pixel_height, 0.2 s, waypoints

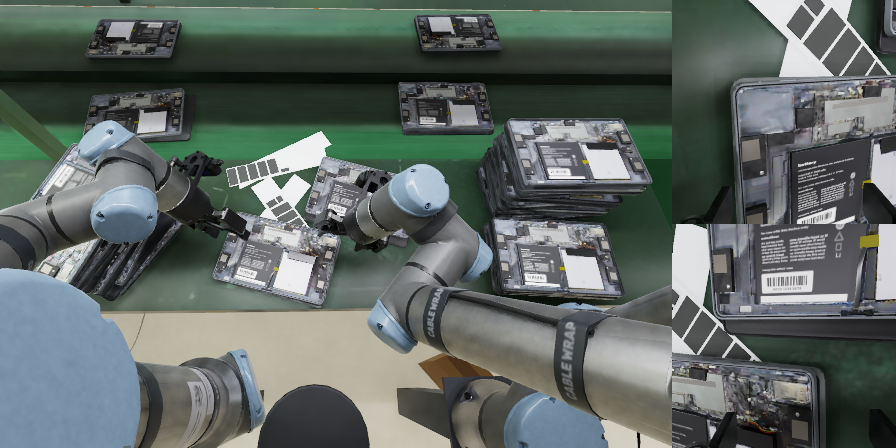R 18 705 282, -37 92 11, 89 38 -24, 88. L -215 703 289, 41 90 -12, 87 -43 -25, 88. Camera 767, 2 91 41, 100 -2 0

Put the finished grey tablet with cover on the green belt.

R320261065500501504500 L233236065
